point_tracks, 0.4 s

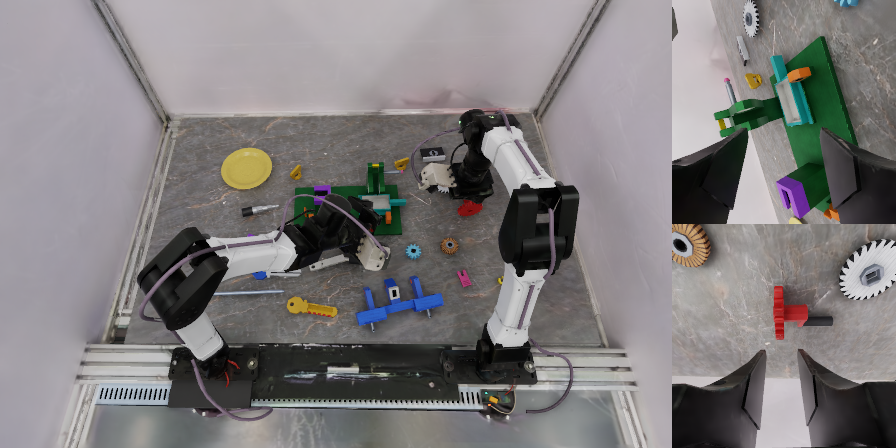R 342 -73 1008, 1 47 88, -11 -88 47, 32. L 71 -12 977, 74 -13 66, -27 84 47, 70. Camera 962, -3 -48 -88
0: (490.2, 165.6, 0.902)
1: (477.1, 203.5, 0.996)
2: (471.5, 185.8, 1.020)
10: (328.0, 225.7, 0.898)
11: (359.9, 234.4, 0.998)
12: (371.2, 202.5, 0.956)

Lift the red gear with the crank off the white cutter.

0: (489.6, 166.4, 0.905)
1: (476.7, 204.7, 0.998)
2: (471.1, 187.1, 1.023)
10: (328.0, 225.7, 0.897)
11: (359.9, 234.5, 0.998)
12: (371.2, 202.6, 0.956)
